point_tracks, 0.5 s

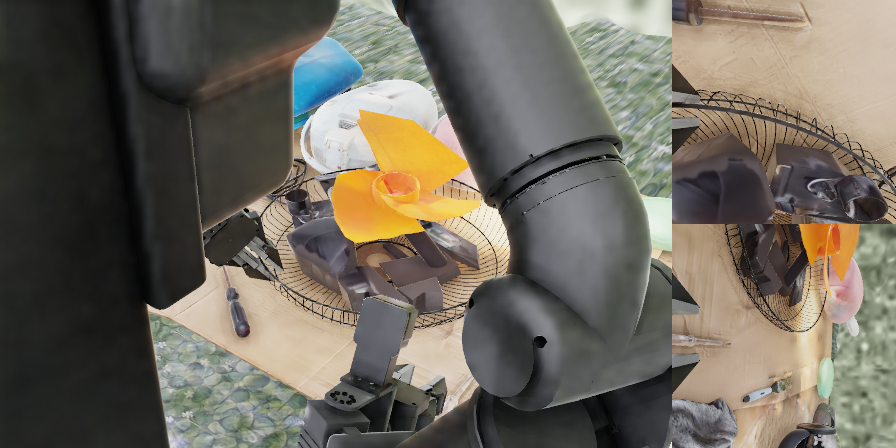R 92 175 913, 46 -10 88, 86 28 -42, 29. L -95 59 1185, 55 52 65, 73 -68 -7, 11. Camera 756, 0 -83 -55
0: (373.5, 417.7, 0.808)
1: (399.8, 376.2, 0.924)
2: (440.4, 392.5, 0.903)
10: (214.0, 221.2, 1.107)
11: (276.6, 258.4, 1.184)
12: (261.0, 273.0, 1.186)

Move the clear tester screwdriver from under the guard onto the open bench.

0: (373.7, 411.3, 0.796)
1: (398.8, 371.5, 0.913)
2: (440.1, 387.5, 0.893)
10: (191.2, 201.3, 1.074)
11: (265.2, 233.8, 1.149)
12: (233.6, 263.8, 1.153)
